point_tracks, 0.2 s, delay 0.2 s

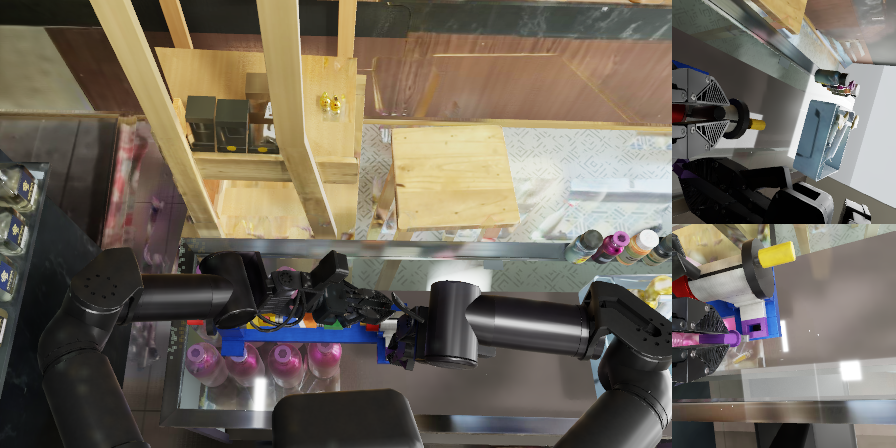R 119 258 1226, -20 37 91, -13 91 -40, 10. L 101 172 1232, 85 20 48, 13 81 -57, 15. Camera 1342, 2 -39 -92
0: (414.3, 340.4, 1.117)
1: (395.9, 344.9, 1.232)
2: (394.5, 359.7, 1.220)
10: (335.4, 300.9, 1.175)
11: (387.8, 316.9, 1.222)
12: (384.6, 301.5, 1.242)

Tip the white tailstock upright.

0: (418.3, 333.9, 1.128)
1: (399.8, 342.3, 1.241)
2: (400.2, 352.1, 1.233)
10: (335.9, 301.7, 1.172)
11: (387.9, 314.7, 1.223)
12: (386.2, 305.9, 1.234)
